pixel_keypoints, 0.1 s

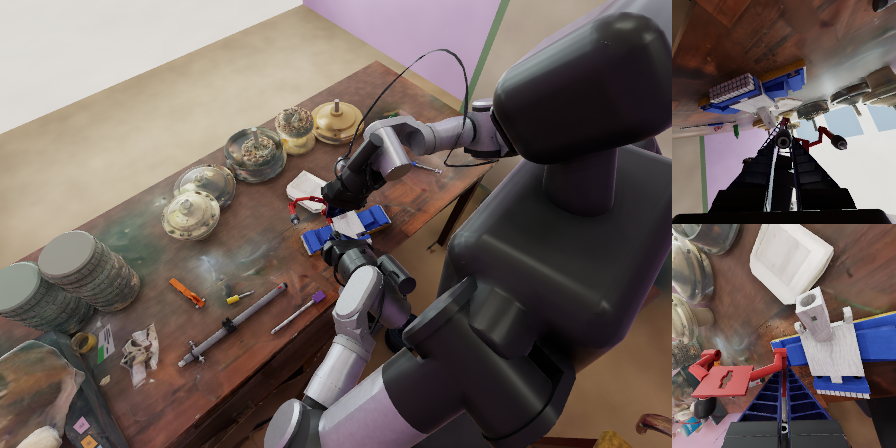R -18 -24 959, -47 42 78, 88 18 43, 8. L 1 32 888, -29 -32 90, -96 3 -29, 23. Camera 910, 0 -53 -85

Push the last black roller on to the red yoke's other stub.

R515455500490486502497488498 L517548505497519507505518499
